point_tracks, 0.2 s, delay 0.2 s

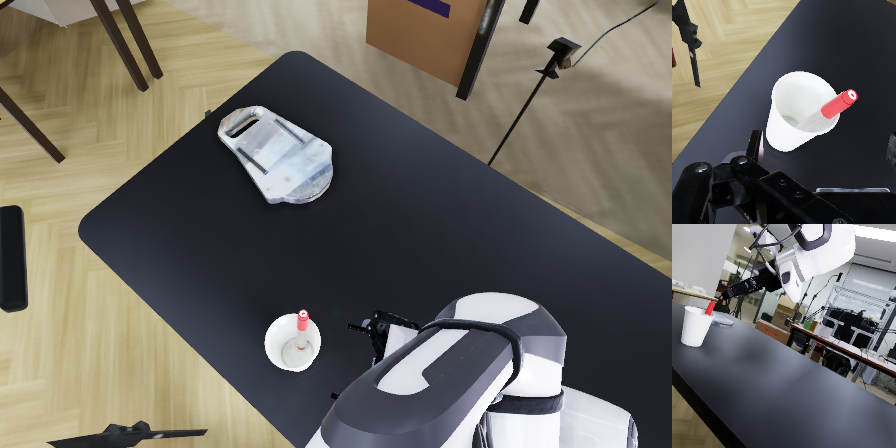R 10 188 623, -68 -2 74, 24 -95 20, 89. Camera 838, 0 -45 -89
0: (412.5, 384.0, 0.535)
1: (333.3, 400.4, 0.612)
2: (352.1, 321.0, 0.634)

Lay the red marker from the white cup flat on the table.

0: (425.2, 363.2, 0.624)
1: (333.1, 368.5, 0.653)
2: (363.8, 305.5, 0.706)
